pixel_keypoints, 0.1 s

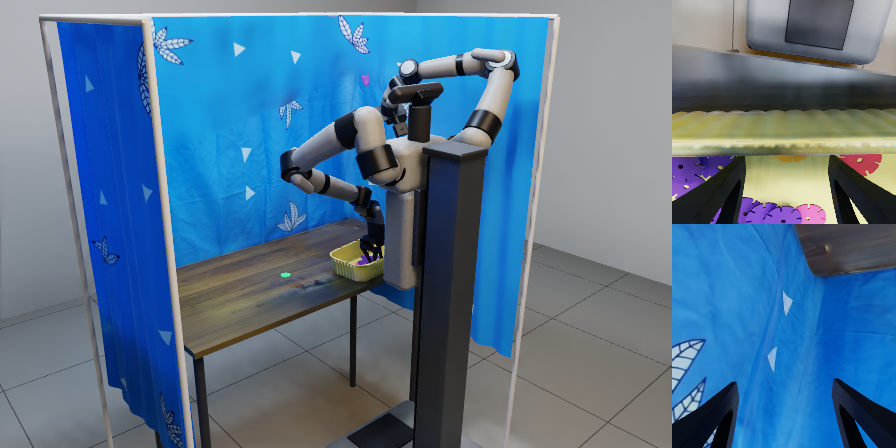R 174 -324 2012, 0 51 86, -92 33 -20, 59. L 138 123 1962, 7 96 27, -67 24 -70, 53. Camera 824, 0 -94 -34

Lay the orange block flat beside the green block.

R554322500562352501539364500 L541510501534567500550556503
